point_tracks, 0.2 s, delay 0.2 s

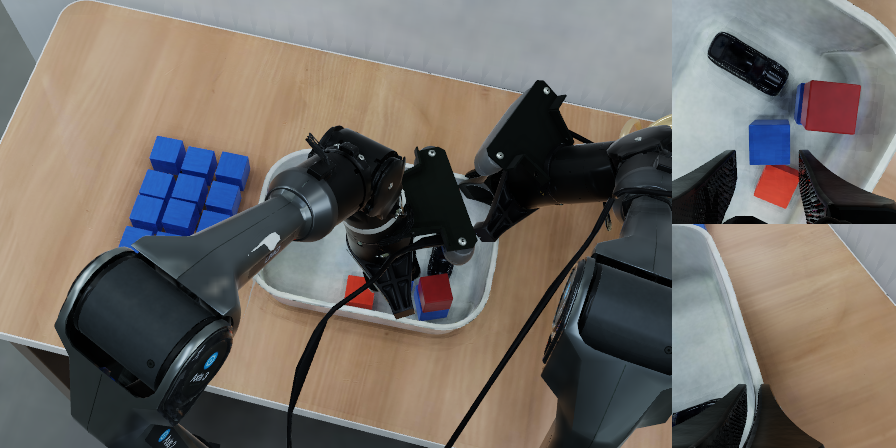R 151 -45 1007, -60 2 80, 57 -69 45, 10. L 58 41 969, 18 39 90, 26 87 -43, 42. Camera 959, 0 -43 -90
0: (560.5, 176.4, 0.911)
1: (466.6, 192.6, 1.000)
2: (480.1, 174.4, 1.013)
10: (375.1, 217.8, 0.861)
11: (399.2, 289.5, 0.956)
12: (382.4, 237.2, 0.982)

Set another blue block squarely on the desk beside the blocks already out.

0: (560.6, 176.5, 0.911)
1: (467.6, 191.3, 1.001)
2: (479.1, 175.8, 1.012)
10: (378.7, 225.7, 0.879)
11: (402.4, 295.3, 0.974)
12: (385.3, 244.0, 1.001)
